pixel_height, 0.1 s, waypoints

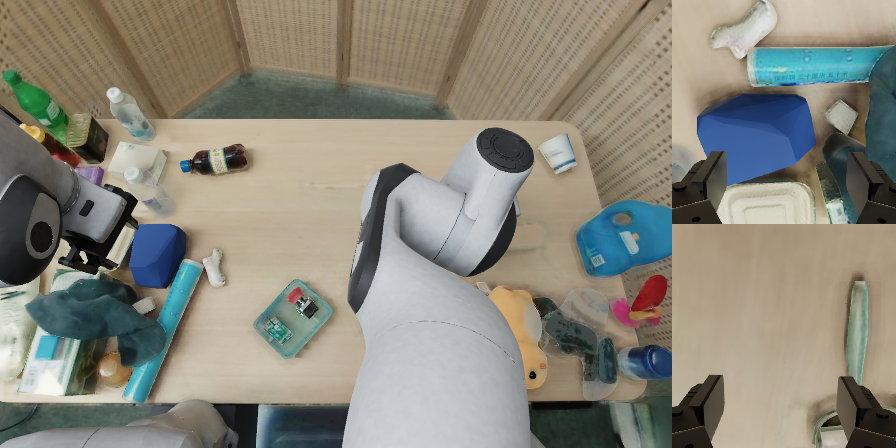R 187 721 250, -3 100 1, 13 1 -99, 60. L -367 639 214, 0 100 -1, -31 -1 -95, 63. Camera 884, 0 93 36, 100 0 0

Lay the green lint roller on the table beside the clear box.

R435237169499500496499 L120244246500500500499
